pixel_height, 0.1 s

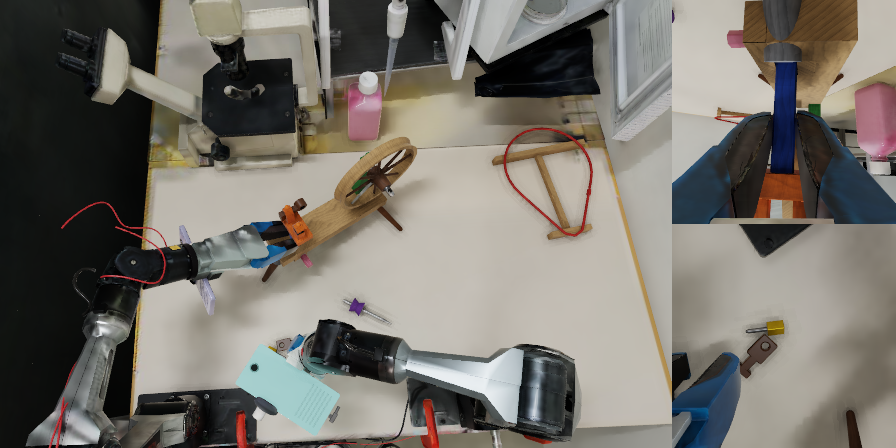R -75 922 39, -27 96 -7, -83 -20 52, 30. L -93 827 258, 69 64 35, -49 5 87, 15. Camera 984, -1 95 32, 100 1 0

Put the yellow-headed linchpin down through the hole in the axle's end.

R294354066520441499501 L293235157500500500485
